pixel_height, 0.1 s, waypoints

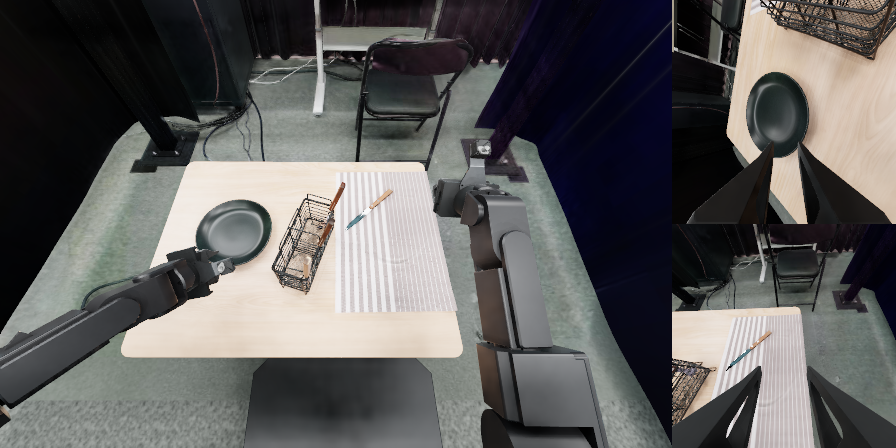R 241 465 353, -3 65 76, 100 6 -1, 51. L -274 580 241, 20 72 66, 27 61 -74, 28. Base. Camera 695, 0 87 50, 100 0 0

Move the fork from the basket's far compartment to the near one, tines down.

R418193236496500510497 L221254146492480485503
